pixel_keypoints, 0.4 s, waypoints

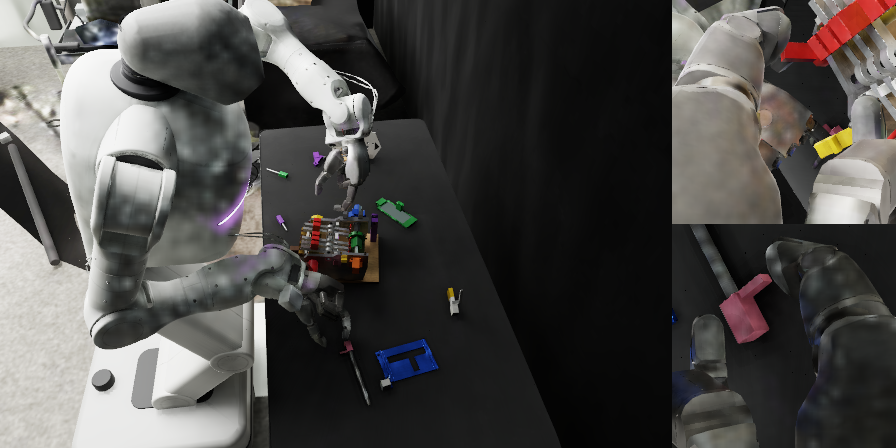R -4 262 1134, 31 94 -15, -93 27 -24, 36, tips -49 -72 198, -45 -117 199, -24 -78 97, -5 -82 91, 16 -87 80. L -20 -66 1253, -63 70 34, 77 61 17, 48, tips -50 67 199, -48 124 199, -25 77 99, -5 79 94, 14 83 85. Camera 1058, 0 -69 -73

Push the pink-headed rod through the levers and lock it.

R484598501512667504486680503t500500500i500500500l500500500 L523409500503475500481448499t500500500i500500500
